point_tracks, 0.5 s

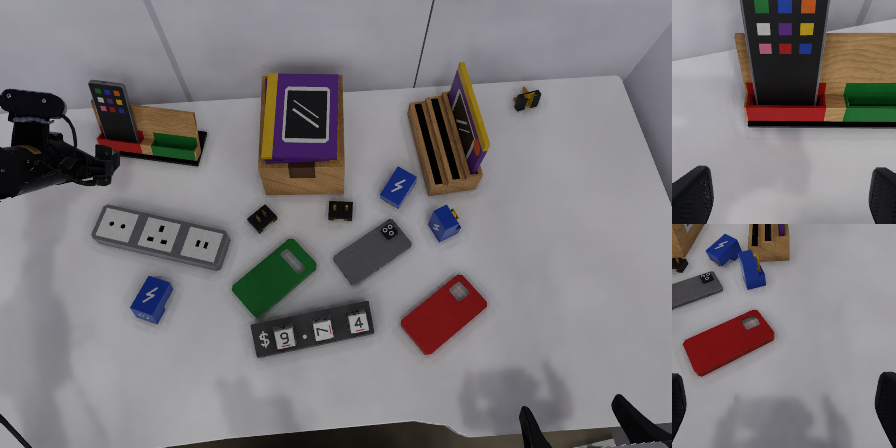R 264 211 584, -11 -59 80, 99 -9 7, 100. L -368 -102 775, 7 -24 97, 99 13 -4, 81. Camera 799, 0 -37 -93
0: (636.2, 529.2, 0.488)
1: (522.6, 421.2, 0.580)
2: (626.6, 408.7, 0.588)
10: (34.5, 166.0, 0.659)
11: (118.7, 159.1, 0.774)
12: (52.1, 150.3, 0.777)

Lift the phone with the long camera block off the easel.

10: (52.5, 140.7, 0.703)
11: (131.3, 136.1, 0.815)
12: (69.0, 127.1, 0.821)
